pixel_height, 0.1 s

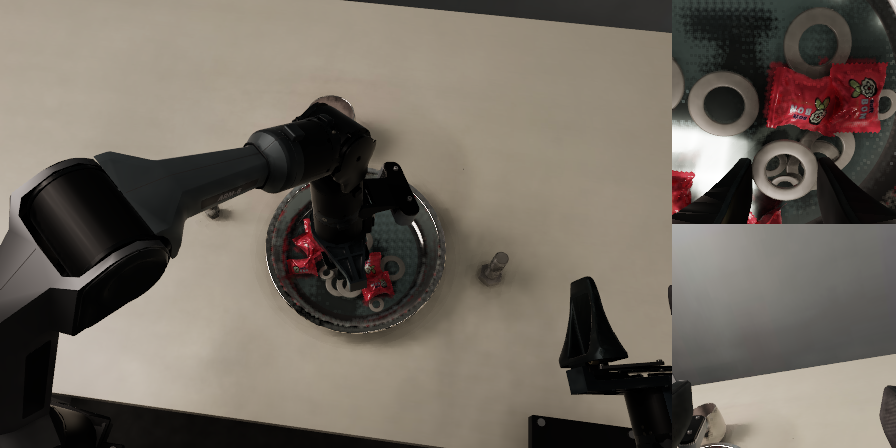R 261 492 160, -7 -4 100, 95 31 8, 100. L 6 712 281, 2 98 -17, 27 -17 -95, 35. Camera 741, 0 91 42, 100 0 0

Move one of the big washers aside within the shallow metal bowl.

R637296249 L342250042502500498494
